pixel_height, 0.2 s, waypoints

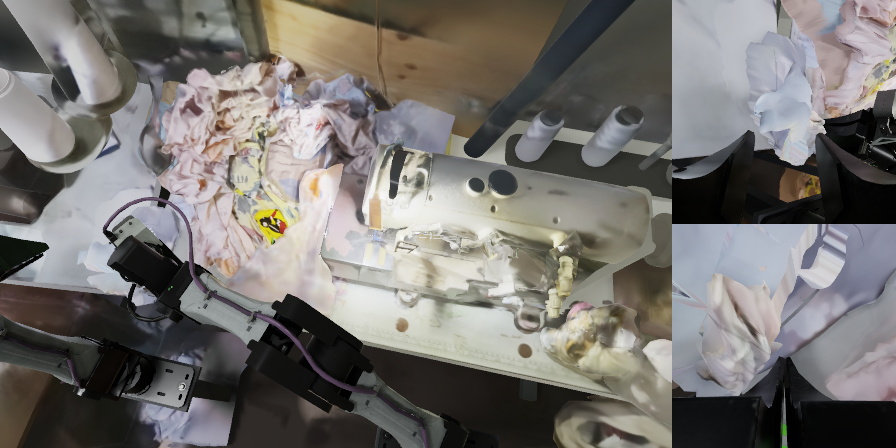R -341 845 266, -53 70 48, 68 1 74, 0. L -535 736 274, 52 43 74, 66 -75 -2, 50. Camera 867, 0 91 40, 100 0 0

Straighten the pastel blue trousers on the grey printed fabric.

R168273013498499495499 L035250130500500500501
